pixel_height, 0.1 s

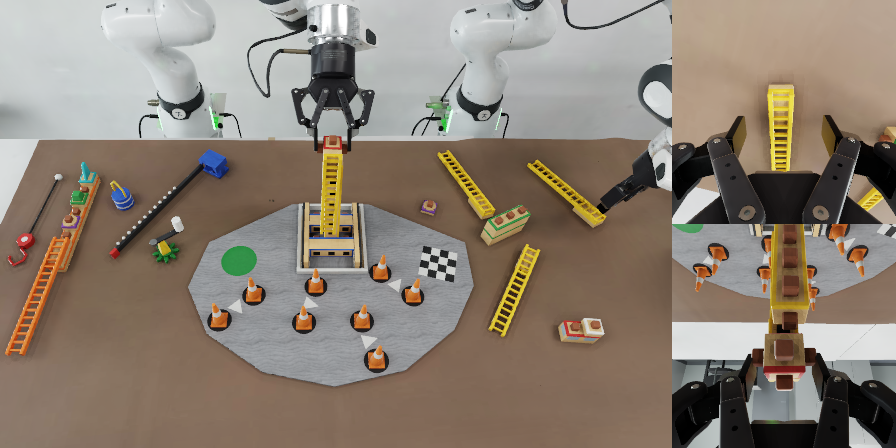R 13 585 593, 1 69 -72, 100 0 2, 53. L 634 803 659, -10 99 14, -87 -2 -49, 72. Camera 890, 3 81 59, 100 -3 0

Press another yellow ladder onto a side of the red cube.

R335143306500499498461 L611204080502501498499
